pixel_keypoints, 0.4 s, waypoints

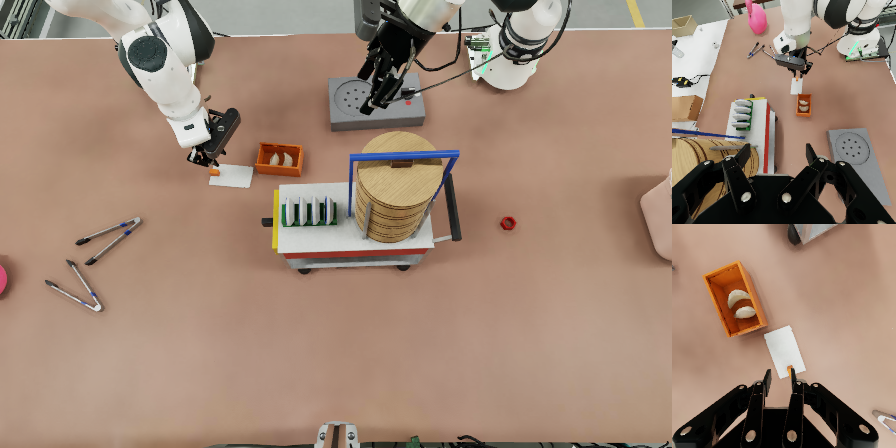R -313 -177 979, 5 35 93, -41 86 -30, 36. L 50 -242 698, -43 44 79, -1 -88 48, 89. Camera 933, -2 -35 -94

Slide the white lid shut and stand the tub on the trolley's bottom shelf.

R352371516375393516371424512 L542273636507296608506359625
